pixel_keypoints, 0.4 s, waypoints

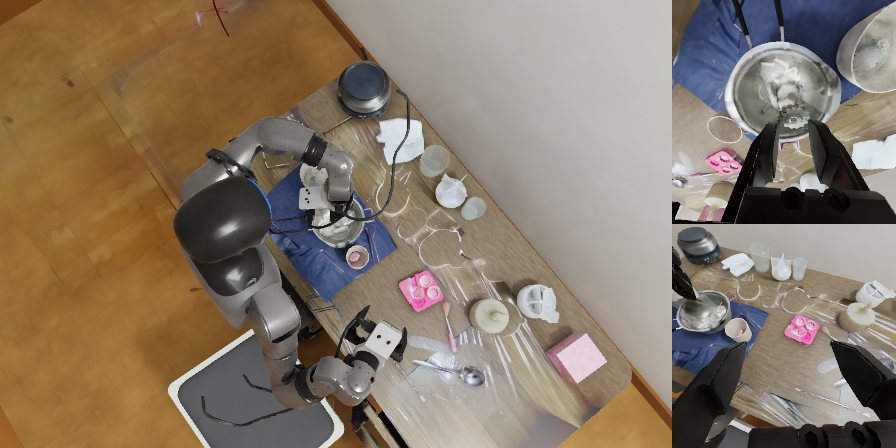R 102 200 956, 41 -57 71, 85 52 -8, 82. L 6 -37 1105, -1 21 98, 4 -98 21, 27. Camera 1182, 0 -21 -98

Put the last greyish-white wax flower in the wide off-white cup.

R528712500528624500570663500 L484402525486417521485438523
